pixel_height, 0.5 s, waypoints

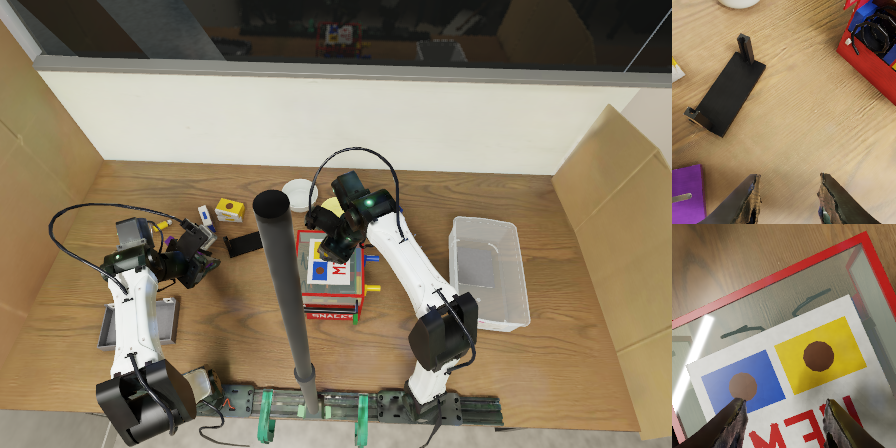R -5 776 421, -43 90 8, 42 12 90, 38. L -283 792 402, 48 72 50, 75 -3 -66, 29. Camera 1008, 2 84 54, 100 -2 0

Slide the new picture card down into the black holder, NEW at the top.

R305250231509457481501 L211259217501500500501
